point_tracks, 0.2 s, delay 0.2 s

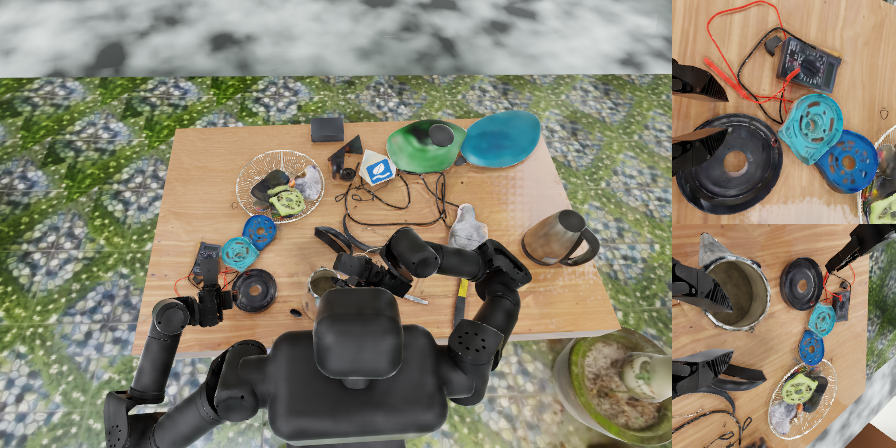R 8 138 1113, -55 0 84, 35 -91 23, 44. L -349 230 1211, -5 6 100, 99 -10 6, 31. Camera 1253, 1 -48 -88
0: (363.3, 275.1, 1.012)
1: (334.9, 280.6, 1.106)
2: (342.5, 260.5, 1.120)
10: (218.2, 300.5, 1.091)
11: (235.7, 294.3, 1.212)
12: (219.9, 296.0, 1.209)

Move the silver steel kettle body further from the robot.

0: (353.9, 275.8, 1.046)
1: (327.6, 280.4, 1.141)
2: (335.9, 261.2, 1.155)
10: (218.3, 300.5, 1.091)
11: (235.6, 294.4, 1.212)
12: (220.0, 296.0, 1.209)
